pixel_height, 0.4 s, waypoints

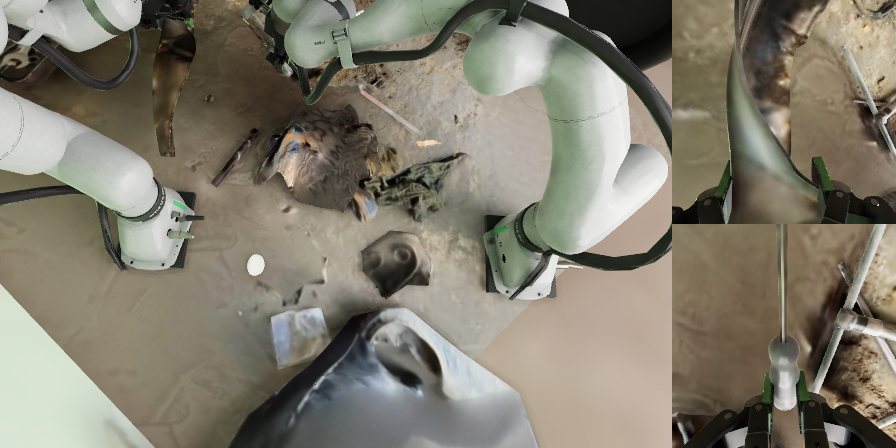R -135 945 718, -22 97 7, 56 7 83, 22. L -398 876 775, 22 93 30, 97 -25 6, 67. Camera 1041, 1 96 27, 100 -1 0

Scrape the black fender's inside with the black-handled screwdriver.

R274062071512509504478 L174036116500504501461
